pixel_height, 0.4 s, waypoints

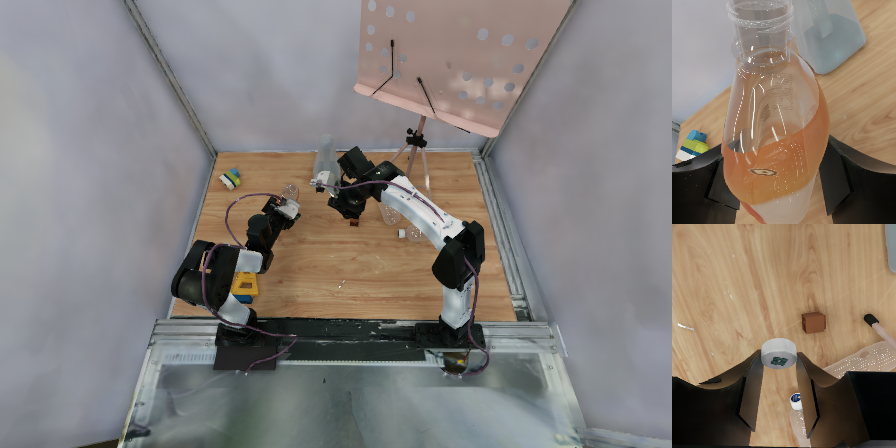R 10 769 479, -48 85 20, 23 -9 97, 29. L -200 835 554, 33 10 94, 81 49 -33, 57. Camera 964, -3 87 49, 100 3 0

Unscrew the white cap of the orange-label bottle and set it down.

R344243075477501448471 L279183129486510449461
